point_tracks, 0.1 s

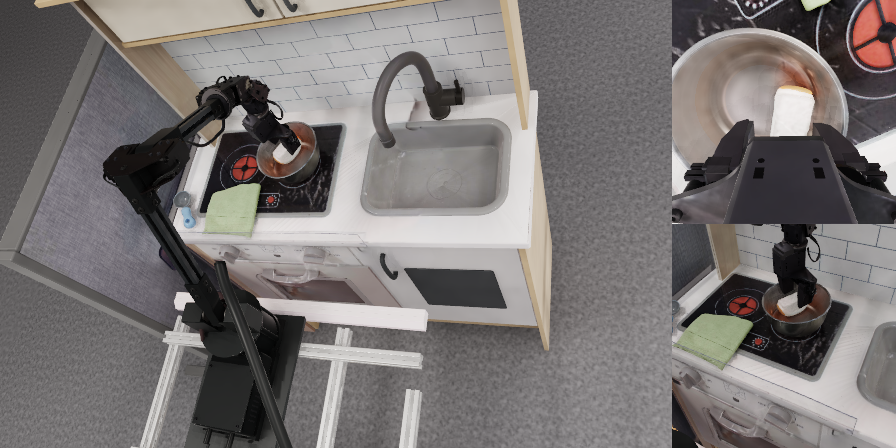R -95 -152 1085, 36 42 83, -73 -43 53, 42. Camera 914, -36 -44 -83
0: (252.2, 101.4, 0.985)
1: (295.4, 146.6, 1.069)
2: (271.9, 134.6, 1.101)

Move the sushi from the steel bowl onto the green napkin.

0: (257.2, 107.5, 0.998)
1: (298.7, 152.9, 1.080)
2: (276.3, 141.5, 1.113)
